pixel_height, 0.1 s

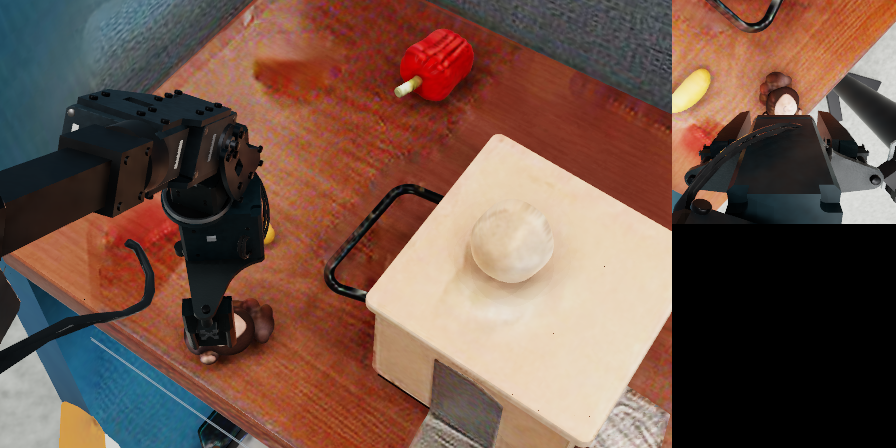R -79 567 338, -1 100 -1, 7 -1 -100, 55. Camera 638, 0 82 57, 100 0 0

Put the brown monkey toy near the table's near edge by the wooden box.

R211268097503501498501
